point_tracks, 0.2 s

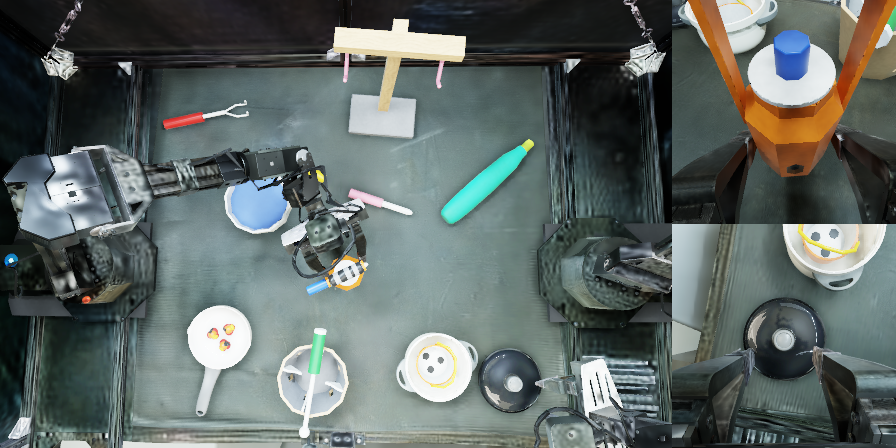R 331 278 674, -37 17 91, -16 -98 12, 44. L 17 82 771, 38 84 39, -91 41 -1, 56. Camera 843, -3 -11 -99
0: (620.7, 418.4, 0.564)
1: (550.5, 421.1, 0.670)
2: (541.5, 379.3, 0.678)
10: (319.2, 213.1, 0.724)
11: (326.1, 278.2, 0.771)
12: (364.3, 260.7, 0.772)

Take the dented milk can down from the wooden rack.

0: (620.7, 418.4, 0.564)
1: (550.6, 421.3, 0.670)
2: (541.5, 379.0, 0.678)
10: (320.3, 214.4, 0.732)
11: (337.7, 275.0, 0.776)
12: (355.0, 266.9, 0.777)
